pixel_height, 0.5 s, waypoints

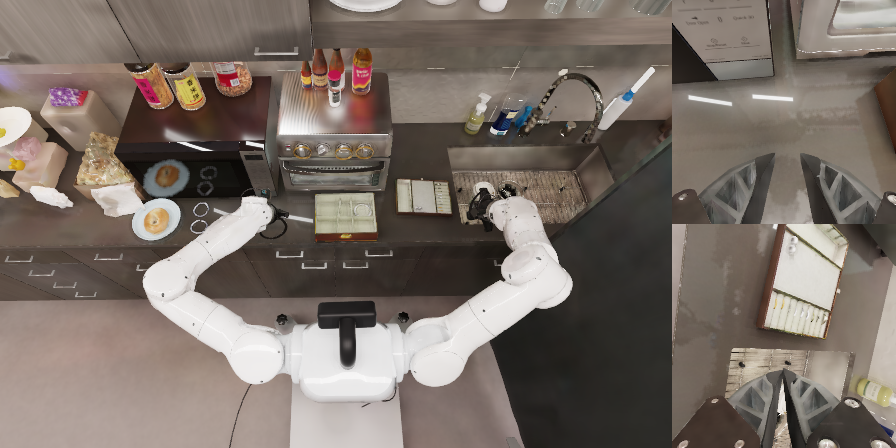R 476 1119 653, -13 81 58, -18 -59 79, 0. L -241 1162 652, 5 87 49, 100 -1 -9, 20. Camera 1253, -1 88 47, 100 1 0

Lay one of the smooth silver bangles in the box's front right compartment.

R471208134500500500500 L219217065506463502501
